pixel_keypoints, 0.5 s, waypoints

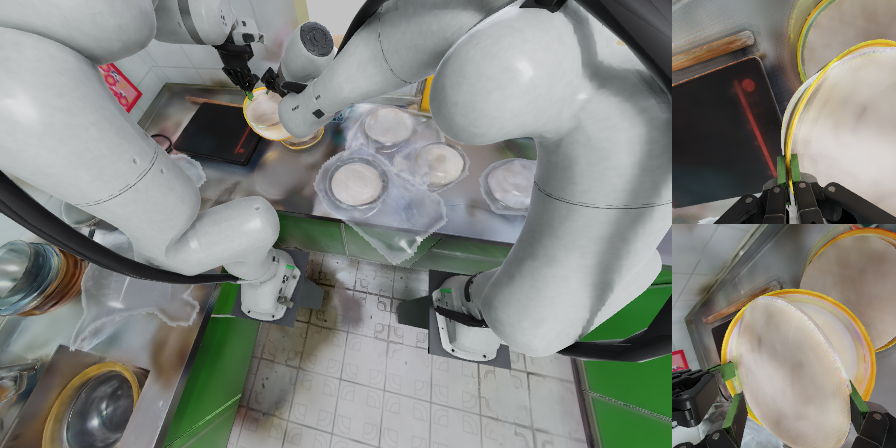R -188 -406 731, -44 -13 89, 72 55 44, 88. L -306 -455 766, -2 33 94, 89 44 -13, 6. Camera 924, -9 -38 -92

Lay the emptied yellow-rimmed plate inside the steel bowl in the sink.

R451286560433283554456323551 L408226521418280523415276519
